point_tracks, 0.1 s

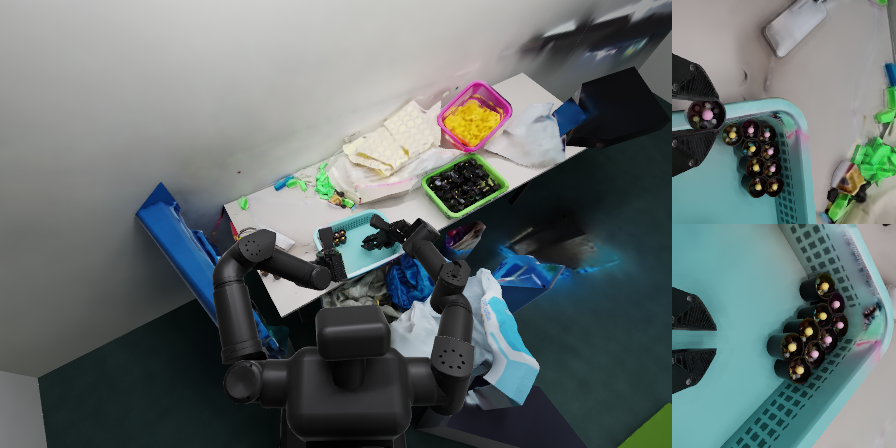R 126 83 1521, -60 27 75, 25 -83 50, 17. L -44 116 1388, -17 -10 98, 96 -23 14, 26. Camera 1388, 0 -51 -86
0: (385.1, 236.4, 1.430)
1: (364.5, 247.0, 1.511)
2: (366.3, 239.7, 1.530)
10: (329.4, 259.5, 1.270)
11: (330.5, 252.1, 1.391)
12: (319.1, 255.0, 1.385)

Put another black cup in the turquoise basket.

0: (385.1, 236.4, 1.430)
1: (364.6, 247.0, 1.512)
2: (366.3, 239.7, 1.530)
10: (335.7, 253.9, 1.282)
11: (335.9, 247.1, 1.402)
12: (327.1, 248.9, 1.398)
